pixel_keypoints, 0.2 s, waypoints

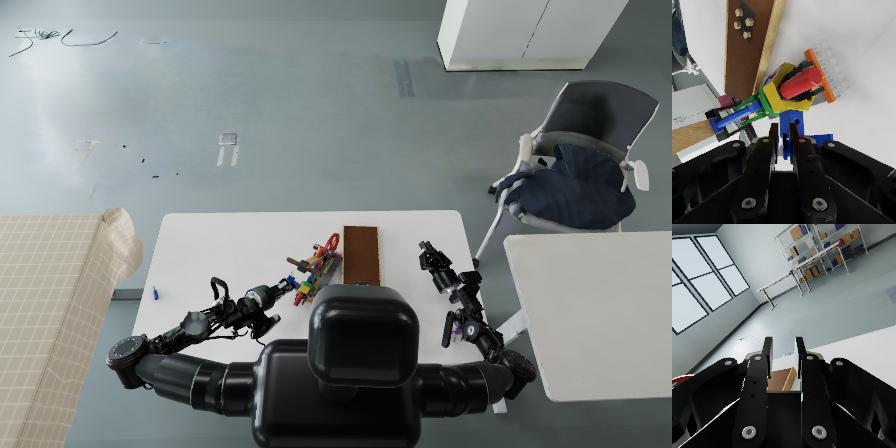R 298 72 1266, -36 -78 50, 80 2 60, 24. L -147 203 1212, 51 -10 85, -63 63 45, 12. Camera 1267, 2 -54 -84

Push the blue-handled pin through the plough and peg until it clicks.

R607577500585532502592532498 L426610489448600492455590488
